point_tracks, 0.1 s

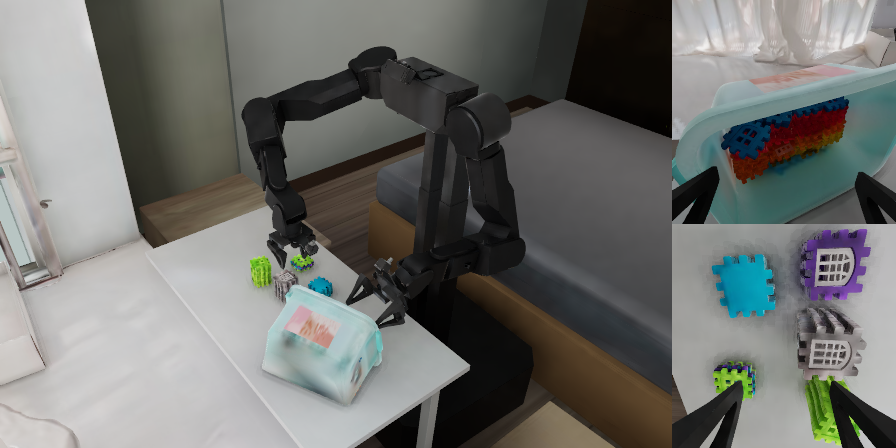R -117 97 1601, 2 82 57, -78 37 -51, 69. L 62 206 1368, -78 57 -25, -55 -46 70, 99. Camera 1081, 0 -83 -56
0: (290.2, 223.2, 1.533)
1: (305.9, 253.2, 1.624)
2: (279.4, 266.2, 1.579)
10: (402.0, 282.2, 1.397)
11: (348.3, 298.9, 1.409)
12: (378.4, 327.9, 1.326)

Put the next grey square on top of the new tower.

0: (284.3, 232.2, 1.512)
1: (300.4, 262.7, 1.602)
2: (272.6, 275.5, 1.557)
10: (402.0, 282.1, 1.397)
11: (348.3, 298.9, 1.409)
12: (378.3, 327.8, 1.326)
